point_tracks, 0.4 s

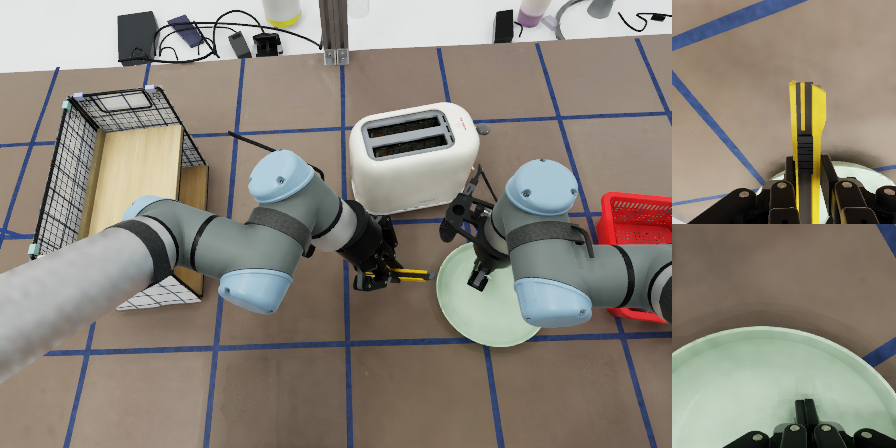R 264 87 807, 5 43 90, 53 -78 34, 3. L 98 82 746, 53 49 69, 30 -87 39, 20. Camera 799, -6 -43 -90
0: (497.3, 246.4, 0.699)
1: (476.4, 276.4, 0.803)
2: (481.6, 266.1, 0.811)
10: (359.1, 239.3, 0.662)
11: (396.5, 261.5, 0.753)
12: (390.7, 283.1, 0.738)

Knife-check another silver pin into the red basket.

0: (493.6, 244.1, 0.669)
1: (472.6, 274.5, 0.774)
2: (478.5, 265.9, 0.780)
10: (359.2, 239.2, 0.662)
11: (395.1, 266.8, 0.750)
12: (392.2, 277.5, 0.742)
